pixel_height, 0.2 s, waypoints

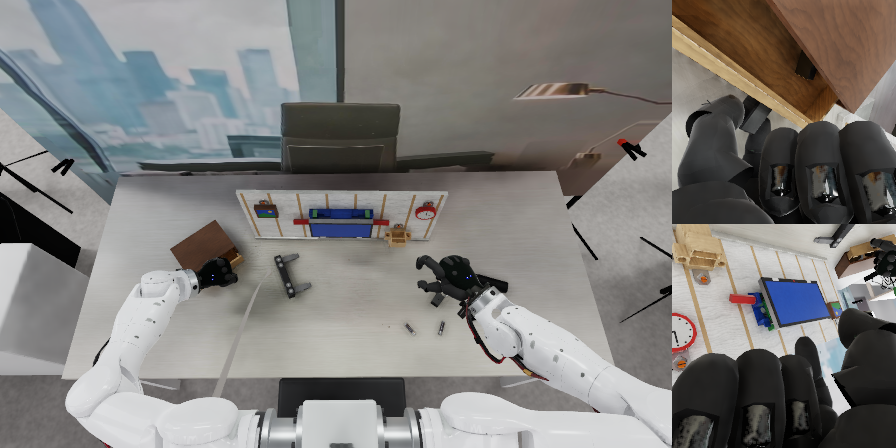R 194 953 341, -85 52 4, 4 15 -99, 26, tips -19 -130 192, -9 -162 192, -19 -118 105, -9 -115 98, 5 -116 88. L -373 1206 425, -10 99 14, 78 0 62, 15, tips -13 145 196, -10 161 189, -13 122 113, 1 121 103, 13 122 91. Camera 1233, -1 89 45, 100 2 0

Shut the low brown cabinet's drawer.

R420275280500500500502t500500500i500500500 L223275027500500500485t500500500r500500500l500500500
